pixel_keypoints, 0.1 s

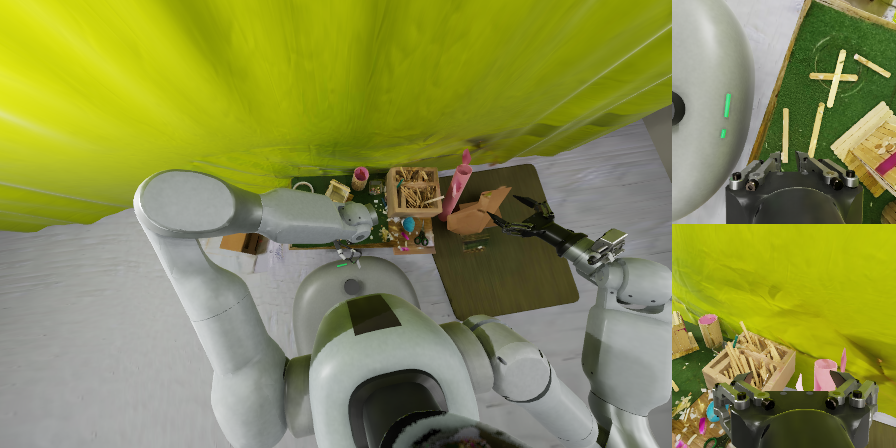R 498 -59 644, -41 -60 68, 86 -50 7, 97. L 43 41 833, 0 16 99, -38 -91 15, 18. Camera 899, 0 -17 -98

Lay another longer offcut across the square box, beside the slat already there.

L513513540509510536513527533
